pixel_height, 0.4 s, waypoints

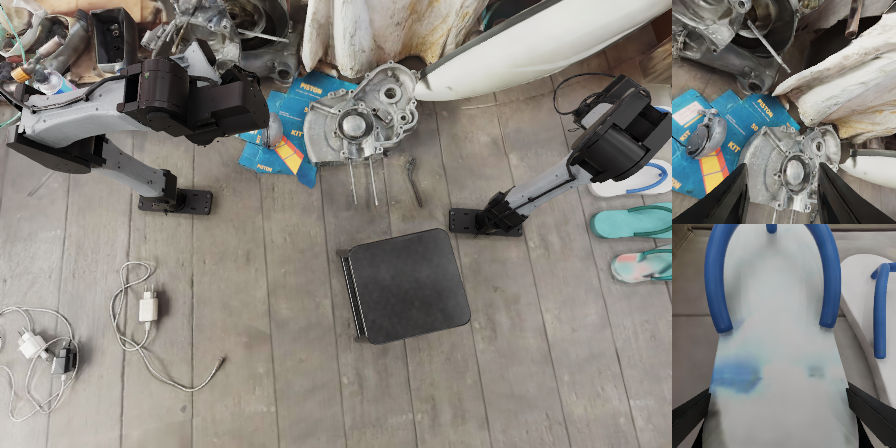R 763 828 424, 79 61 9, 12 -1 -99, 75. L -172 556 378, 17 61 78, 76 -59 29, 46. Camera 890, 0 98 19, 100 0 0

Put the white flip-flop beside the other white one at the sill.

R602138040499501501460 L246086334500500500501
